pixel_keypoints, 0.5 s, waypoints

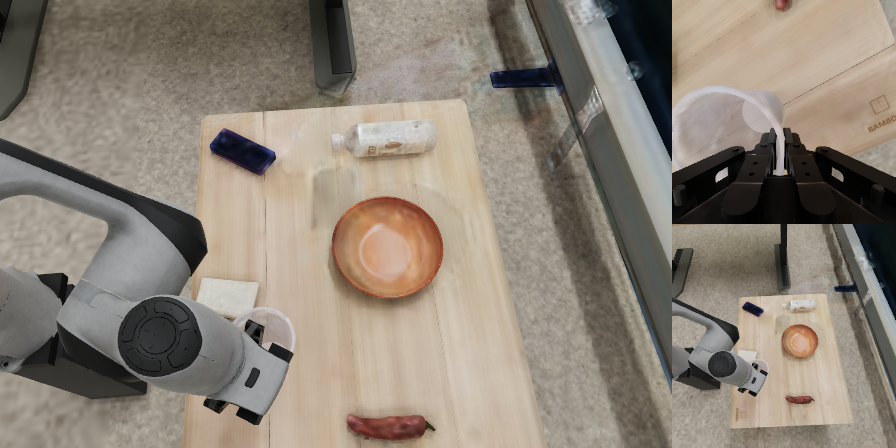R -131 214 754, 7 36 93, -43 85 -29, 6. Camera 931, -1 -45 -89

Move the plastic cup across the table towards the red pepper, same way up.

R381794460408782466401801468
